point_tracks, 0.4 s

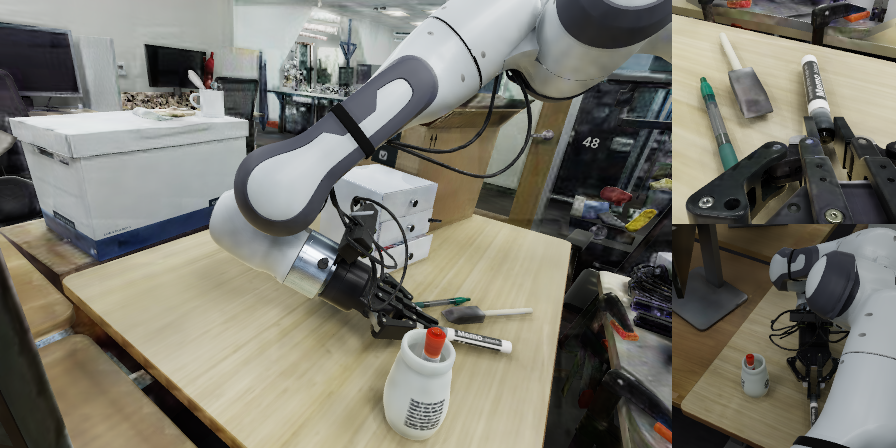R 134 151 509, 87 49 4, -17 37 -91, 17. Camera 345, 10 -91 -39
0: (356.4, 287.9, 0.504)
1: (427.1, 319.3, 0.526)
2: (428.9, 335.7, 0.492)

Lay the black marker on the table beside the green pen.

0: (356.1, 286.8, 0.507)
1: (426.2, 315.2, 0.535)
2: (428.5, 337.5, 0.488)
